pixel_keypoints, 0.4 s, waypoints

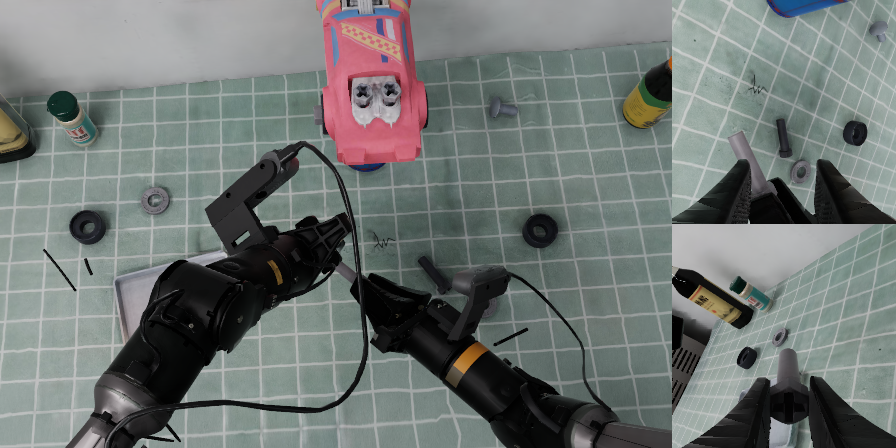R 38 71 825, -71 -54 46, 59 -8 80, 18. L -16 25 770, 40 -15 91, 74 -54 -41, 29. Camera 953, 0 -32 -95

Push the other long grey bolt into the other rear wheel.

R617694500527597506539592494 L497528454555452467469477464
